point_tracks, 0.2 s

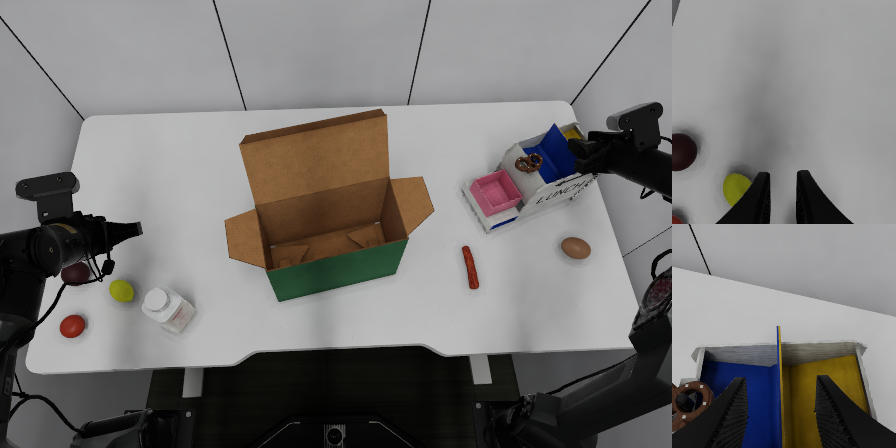R 445 -148 806, -28 -45 85, 94 -31 15, 35. L -369 14 711, -11 -10 99, 98 -19 9, 12. Camera 880, 0 -42 -91
0: (641.9, 164.0, 0.704)
1: (571.3, 145.7, 0.802)
2: (597.6, 137.1, 0.810)
10: (65.1, 243.2, 0.592)
11: (112.7, 230.8, 0.713)
12: (91.9, 234.6, 0.710)

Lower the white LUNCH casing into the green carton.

0: (638.4, 164.7, 0.711)
1: (568.4, 146.7, 0.809)
2: (595.2, 137.8, 0.817)
10: (65.1, 243.2, 0.592)
11: (112.8, 230.8, 0.713)
12: (92.0, 234.6, 0.710)
